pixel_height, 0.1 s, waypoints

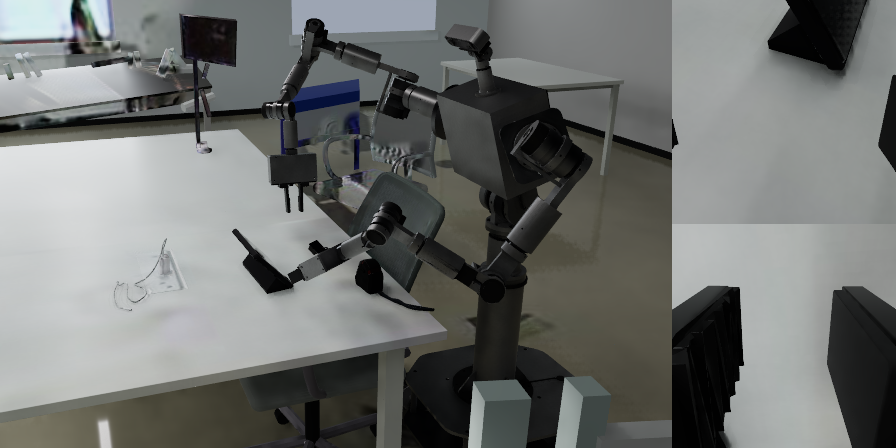R -127 709 2087, 4 99 -16, 96 0 27, 30. L -75 727 1648, -56 56 61, 69 -9 72, 72. Camera 840, 0 34 94, 100 0 0

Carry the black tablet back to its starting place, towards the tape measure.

R294207132500500500499 L280277110514490495499
